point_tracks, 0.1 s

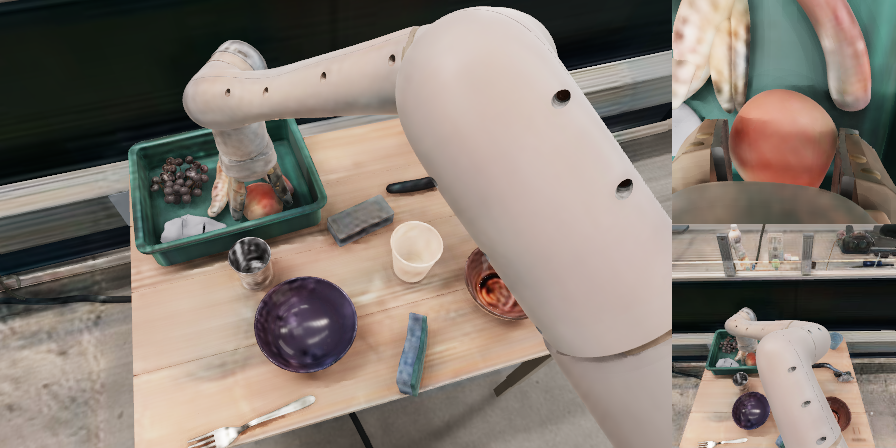R -143 -33 863, 0 56 83, 93 -30 20, 91. Camera 736, 0 -56 -83
0: (252.7, 165.6, 0.763)
1: (234.4, 215.3, 0.852)
2: (289.5, 198.7, 0.874)

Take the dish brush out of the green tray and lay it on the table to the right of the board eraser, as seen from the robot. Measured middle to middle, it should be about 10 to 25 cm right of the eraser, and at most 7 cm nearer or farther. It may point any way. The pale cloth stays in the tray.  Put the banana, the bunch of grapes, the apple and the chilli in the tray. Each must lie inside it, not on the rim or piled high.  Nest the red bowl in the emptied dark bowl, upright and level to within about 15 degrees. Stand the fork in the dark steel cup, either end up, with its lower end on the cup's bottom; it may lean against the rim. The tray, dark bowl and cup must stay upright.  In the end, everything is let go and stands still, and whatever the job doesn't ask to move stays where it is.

0: (252.9, 166.8, 0.766)
1: (229.7, 217.8, 0.852)
2: (294.3, 198.2, 0.879)
